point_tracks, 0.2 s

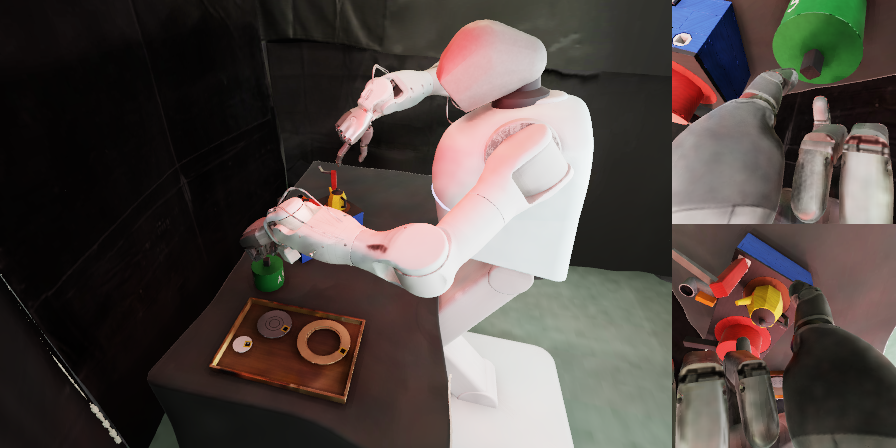R 45 -213 1240, -14 70 70, 90 -21 39, 66, tips -54 -57 200, -52 -138 201, -24 -78 95, -3 -79 90, 15 -86 80. L -195 80 1052, -4 65 76, -100 -3 -2, 27, tips -47 77 195, -46 113 195, -26 77 97, -6 78 92, 12 85 81. Camera 784, 0 -82 -58
0: (356.3, 126.8, 1.155)
1: (337.9, 160.9, 1.223)
2: (361.3, 157.0, 1.257)
3: (-0.054, -0.057, 0.200)
4: (-0.052, -0.138, 0.201)
5: (-0.024, -0.078, 0.095)
6: (-0.003, -0.079, 0.090)
7: (0.015, -0.086, 0.080)
10: (260.9, 225.1, 0.960)
11: (257.2, 252.7, 1.051)
12: (274.2, 253.2, 1.052)
13: (-0.047, 0.077, 0.195)
14: (-0.046, 0.113, 0.195)
15: (-0.026, 0.077, 0.097)
16: (-0.006, 0.078, 0.092)
17: (0.012, 0.085, 0.081)

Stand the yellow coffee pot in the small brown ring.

0: (366.2, 111.4, 1.170)
1: (346.6, 145.6, 1.238)
2: (371.0, 143.6, 1.268)
3: (-0.054, -0.058, 0.200)
4: (-0.052, -0.137, 0.201)
10: (260.7, 225.1, 0.960)
11: (256.8, 252.7, 1.051)
12: (274.5, 253.2, 1.052)
13: (-0.047, 0.078, 0.195)
14: (-0.046, 0.112, 0.195)
16: (-0.006, 0.079, 0.092)
